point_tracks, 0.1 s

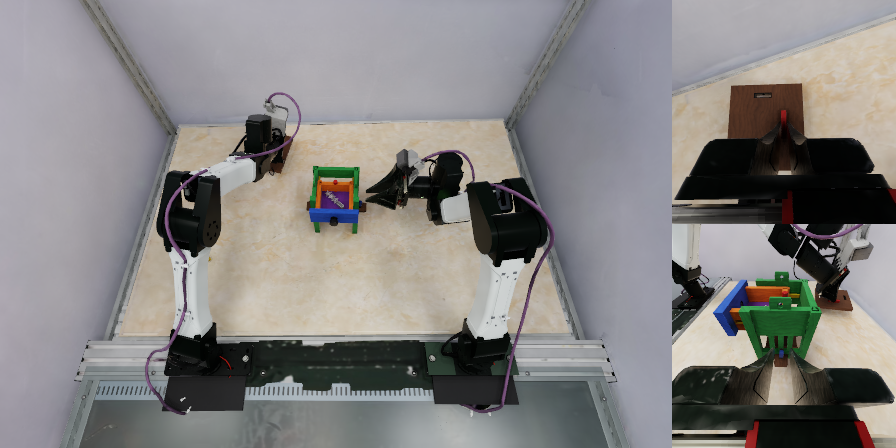R 90 -78 885, -100 -3 5, 5 -87 48, 23. L -183 -234 1046, 11 -51 86, 97 25 2, 8. Camera 862, -3 -48 -88
0: (417.1, 195.4, 0.880)
1: (370.6, 201.2, 0.875)
2: (370.6, 187.4, 0.896)
10: (265.3, 161.5, 0.944)
11: (281.0, 149.1, 1.046)
12: (272.2, 146.7, 1.046)

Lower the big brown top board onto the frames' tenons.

0: (425.3, 193.5, 0.869)
1: (378.3, 199.5, 0.864)
2: (378.0, 186.0, 0.884)
10: (251.3, 158.1, 0.899)
11: (267.8, 145.1, 1.001)
12: (261.2, 143.4, 1.001)
